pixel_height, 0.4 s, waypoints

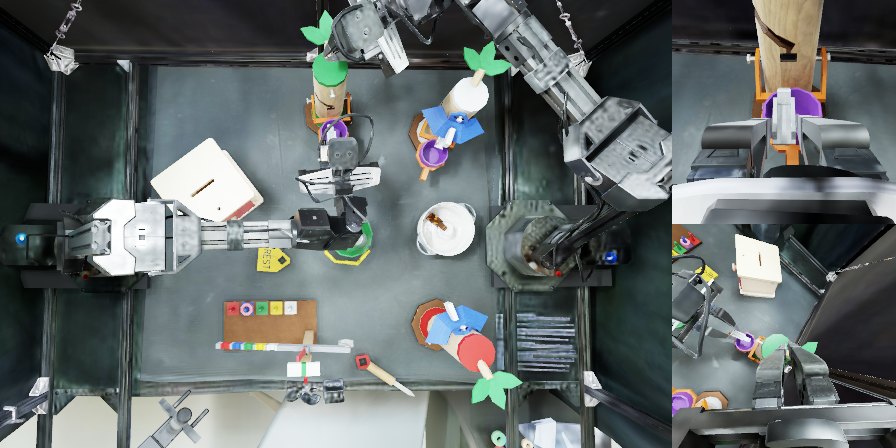R 10 577 304, -70 71 -13, -51 -36 78, 0. L 17 739 202, -11 51 85, 99 2 11, 17. Camera 852, 3 100 6, 100 -3 0

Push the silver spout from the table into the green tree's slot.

R333059263499501501500 L334133138502501497486
